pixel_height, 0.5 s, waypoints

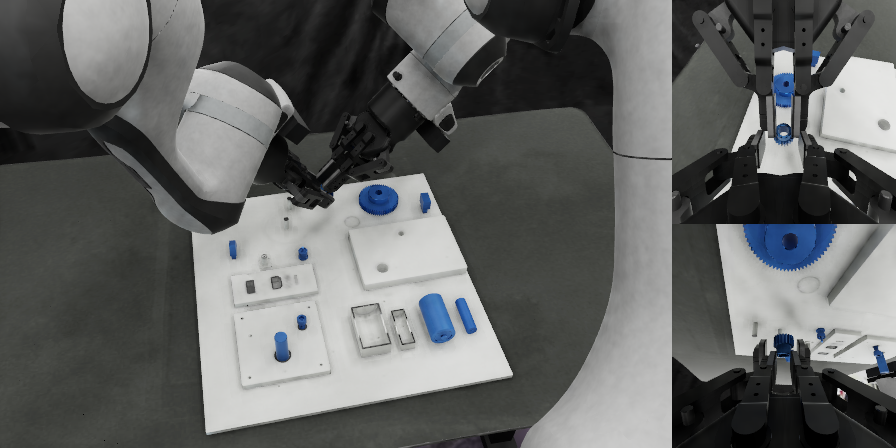R -5 631 691, -69 65 -32, 42 0 -91, 14. L -28 651 683, 58 77 27, 42 0 -91, 34. Camera 720, 0 73 69, 100 0 0

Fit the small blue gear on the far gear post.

R332176088501501500486 L315191070499501501501
